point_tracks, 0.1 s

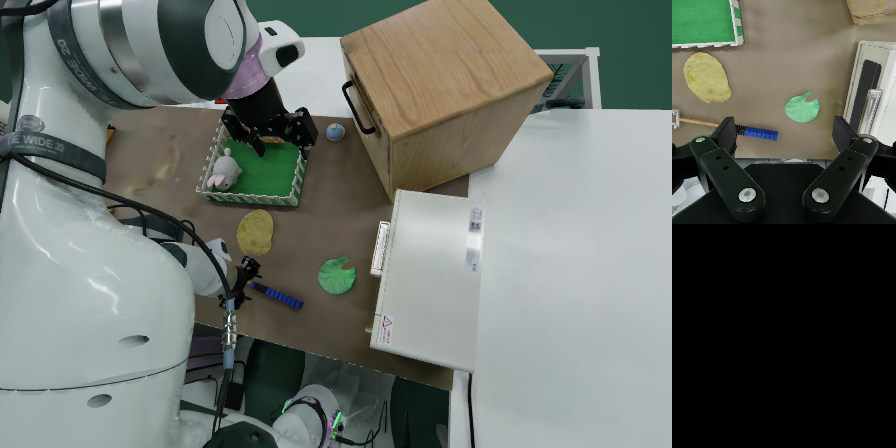R -97 -130 520, 17 40 90, 97 12 -23, 88. L -237 180 783, 17 34 93, 39 -88 25, 63. Camera 810, -18 -33 -93
0: (257.9, 104.7, 0.412)
1: (259.1, 153.5, 0.532)
2: (311.6, 156.9, 0.507)
10: (231.1, 280.8, 0.672)
11: (259.7, 273.5, 0.794)
12: (246.1, 300.7, 0.773)

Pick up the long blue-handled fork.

10: (233.1, 281.3, 0.671)
11: (261.6, 273.7, 0.793)
12: (248.7, 301.1, 0.772)
